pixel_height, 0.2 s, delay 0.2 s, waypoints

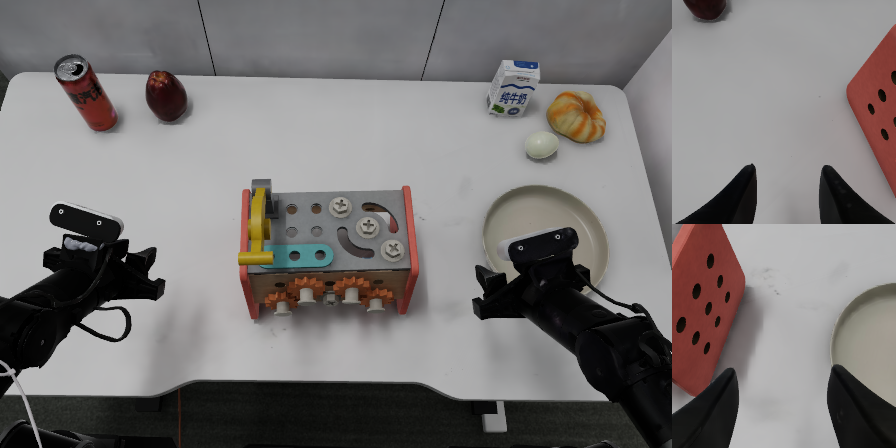R 233 666 240, -22 73 65, 95 1 31, 45. L -242 667 258, 20 73 65, 96 -1 -28, 31. Camera 851, 2 91 41, 100 -3 0

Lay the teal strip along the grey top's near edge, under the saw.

done
